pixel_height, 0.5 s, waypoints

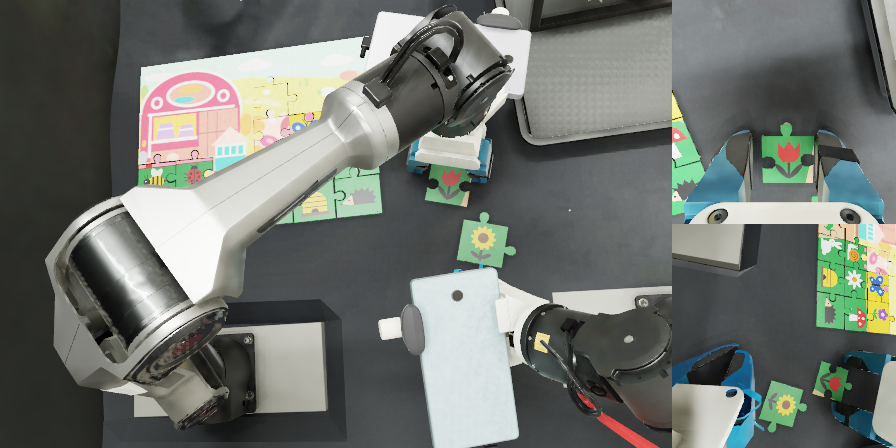R 6 672 55, -52 82 24, -8 -32 94, 0. L 25 688 218, 2 99 11, 98 0 -21, 56. Camera 703, -16 96 21, 99 16 0

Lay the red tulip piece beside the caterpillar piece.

L451169013498500500484
